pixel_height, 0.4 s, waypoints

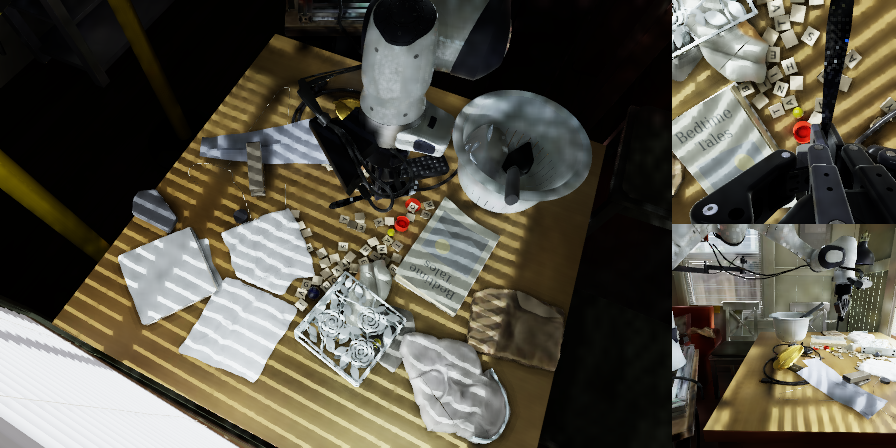R 79 657 397, 1 100 -6, -41 5 91, 7. Camera 834, 0 89 45, 100 0 0

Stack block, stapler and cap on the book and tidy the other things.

R467134232491456516493
